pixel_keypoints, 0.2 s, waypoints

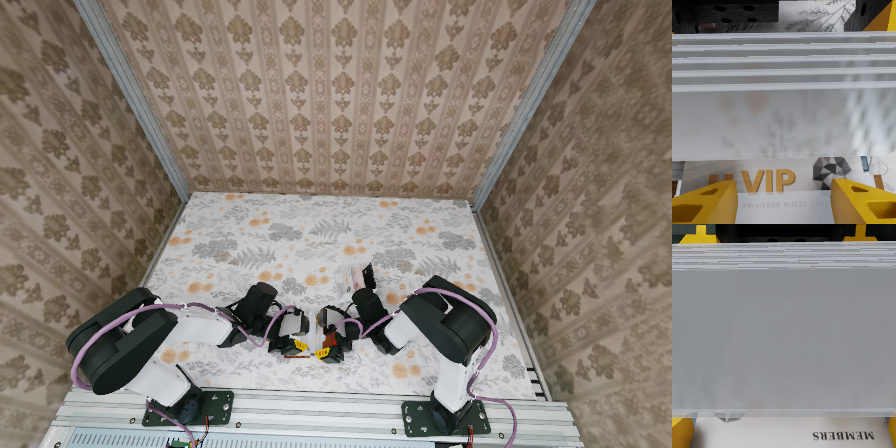R -48 310 818, -91 29 31, -2 -76 65, 85. L -86 310 810, 79 41 46, 0 75 -66, 41. Camera 837, 1 -65 -76

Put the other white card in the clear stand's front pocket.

R523655502483693506484641499 L430650490468681494469651488
